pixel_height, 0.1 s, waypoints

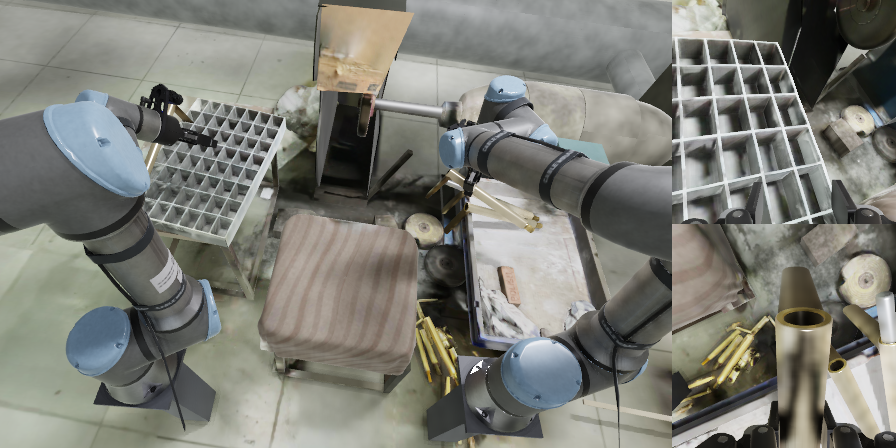R 388 808 678, 6 100 -4, 53 0 85, 28. L -333 755 783, 51 73 46, 83 -27 -49, 50. Camera 1033, 2 82 57, 100 -3 0

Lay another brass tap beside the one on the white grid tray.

R440184235499552500472 L240151288502514503501
